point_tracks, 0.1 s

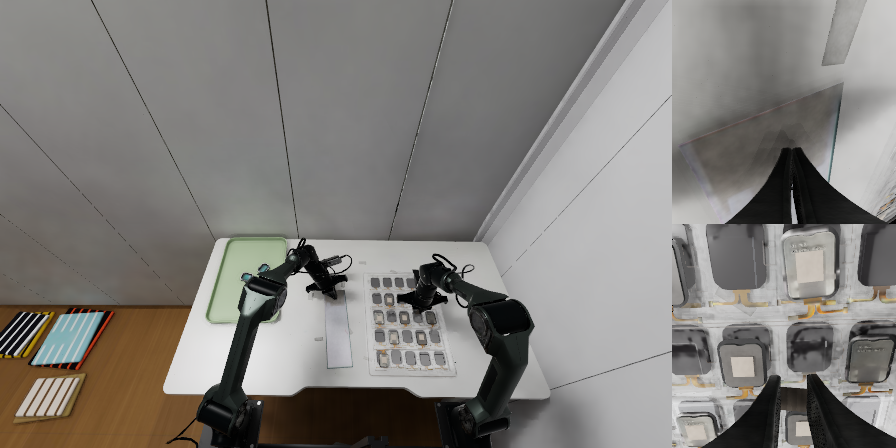R 283 298 955, -1 70 72, 100 2 0, 15. L -3 271 1033, 45 75 48, 89 -33 -32, 0. Camera 977, 1 -65 -76
0: (425.6, 291.5, 0.869)
1: (412.1, 309.3, 0.955)
2: (422.0, 309.5, 0.955)
10: (319.8, 274.8, 0.975)
11: (337.5, 295.2, 1.030)
12: (332.8, 296.5, 1.036)

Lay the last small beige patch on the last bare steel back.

0: (437.2, 291.8, 0.861)
1: (422.8, 308.0, 0.951)
2: (431.4, 308.1, 0.952)
10: (319.0, 277.0, 0.983)
11: (335.9, 297.6, 1.037)
12: (331.2, 298.9, 1.043)
